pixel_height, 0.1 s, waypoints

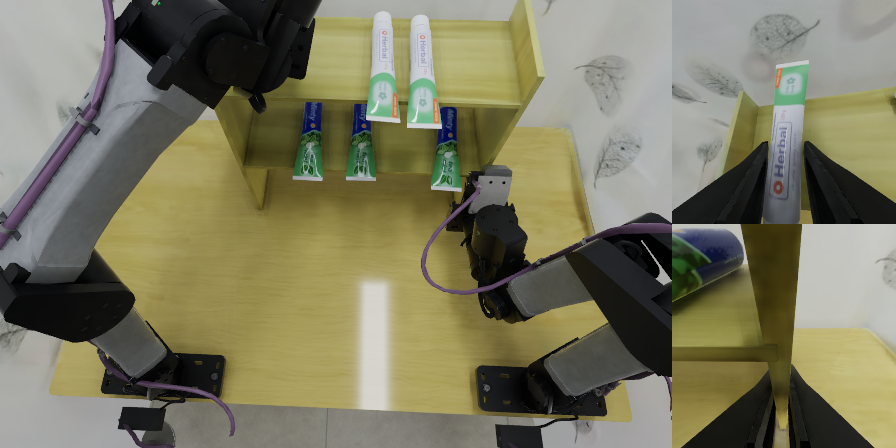R 233 669 373, 5 27 96, 100 0 -6, 8. L -94 365 424, -12 55 83, 96 27 -4, 33. Camera 779, -2 91 40, 100 2 0

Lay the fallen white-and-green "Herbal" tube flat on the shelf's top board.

R457185110499488502492 L259013433507498498490
